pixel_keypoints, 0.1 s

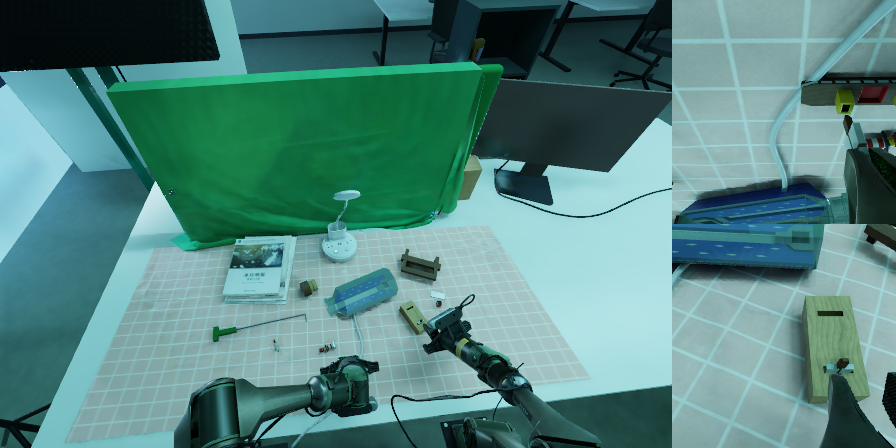R 277 296 839, -30 -8 95, 89 -37 26, 25. L 33 380 782, -1 27 96, -100 9 -4, 4. Camera 916, -2 -66 -75

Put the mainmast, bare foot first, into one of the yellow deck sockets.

R624680500587657498602645501 L515725502509709502514709502
